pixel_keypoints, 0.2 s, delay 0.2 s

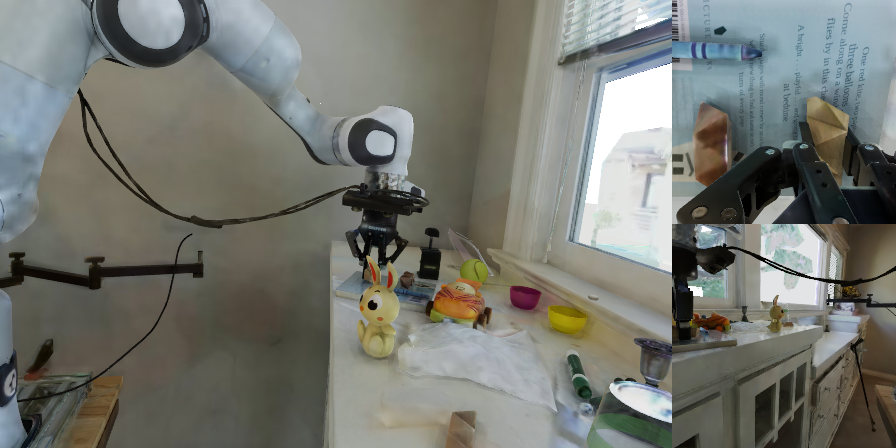R 77 108 839, -13 98 14, -94 -16 28, 24. Camera 248, 8 -99 -14

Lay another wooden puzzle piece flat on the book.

R545493505543575509535573501
